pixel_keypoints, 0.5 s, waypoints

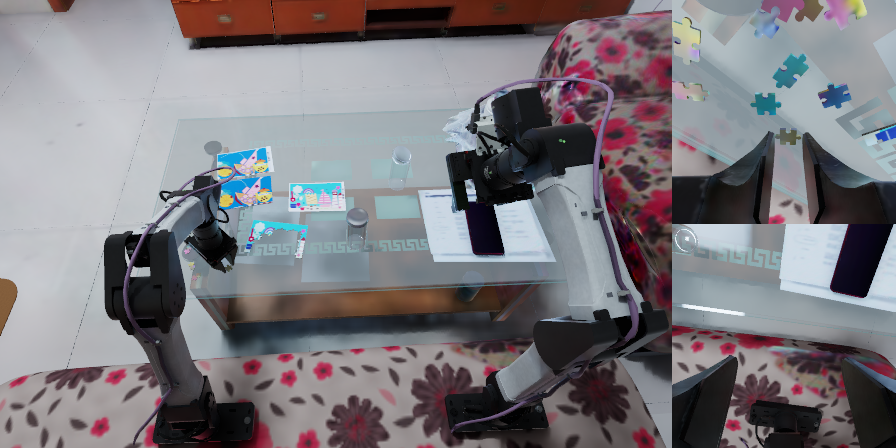R 270 -42 737, -8 9 99, 98 -16 9, 85. L -281 102 974, -12 50 86, 64 -62 44, 23. Camera 879, -1 -56 -83

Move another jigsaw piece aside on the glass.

R673451500613473500666461500 L378512472395535478379555476
